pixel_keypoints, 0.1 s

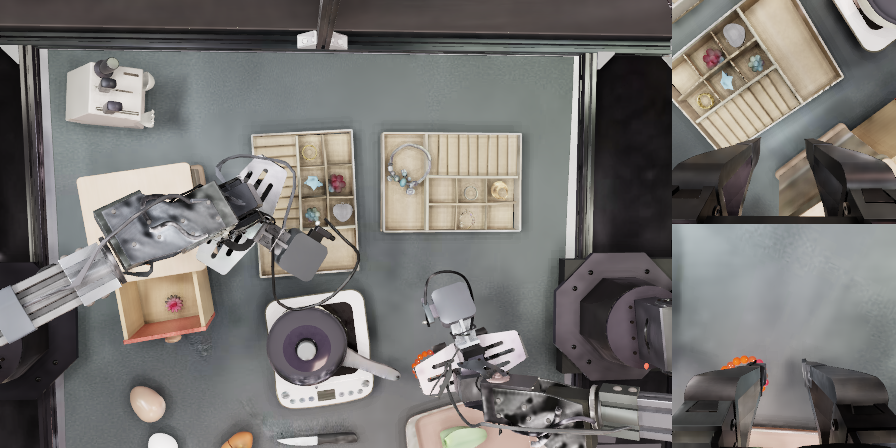R 182 186 841, -3 -8 100, 93 -36 0, 28. L -112 -12 746, 1 -1 100, -52 85 1, 37. Camera 868, 7 7 -99

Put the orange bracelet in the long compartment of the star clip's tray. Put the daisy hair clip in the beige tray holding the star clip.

R631763506597726505622708506 L378520482387542484413499485
